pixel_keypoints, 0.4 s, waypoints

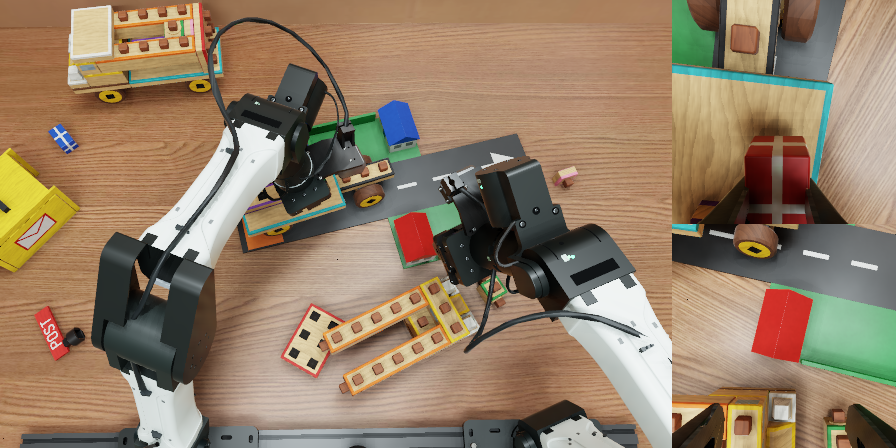R 165 20 759, -23 -7 97, 89 -43 18, 61. L -40 -46 859, 19 27 94, 41 85 -32, 24. Camera 899, 0 -34 -94

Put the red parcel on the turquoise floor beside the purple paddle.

R670536512601539515657506510 L456416494483465498478448489
